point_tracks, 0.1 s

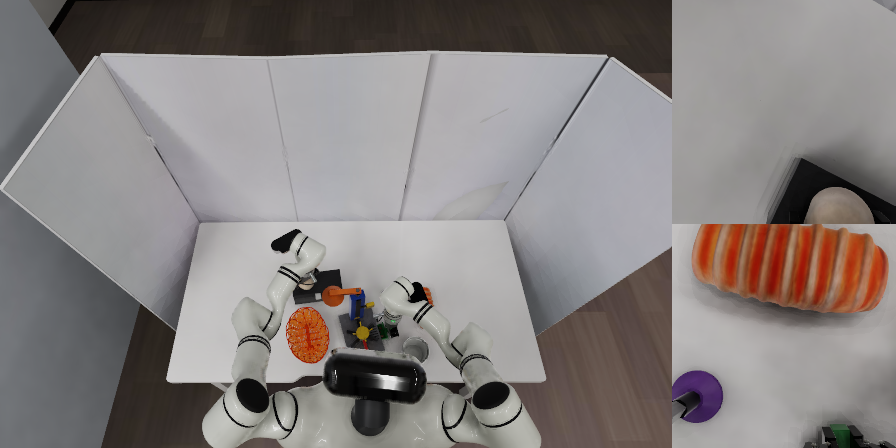R 176 347 1303, 4 52 85, 26 82 -51, 14. L -102 185 1301, -7 39 92, 83 -48 28, 61. Camera 1311, -2 -52 -85
0: (392.1, 317.5, 1.201)
1: (387.6, 324.3, 1.311)
2: (391.0, 334.0, 1.294)
10: (305.3, 269.8, 1.191)
11: (315.6, 273.8, 1.312)
12: (294.6, 286.7, 1.290)

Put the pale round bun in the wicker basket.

0: (399.1, 315.8, 1.203)
1: (394.7, 324.6, 1.310)
2: (396.7, 330.4, 1.300)
10: (305.3, 269.8, 1.191)
11: (312.9, 275.5, 1.309)
12: (297.4, 284.9, 1.293)
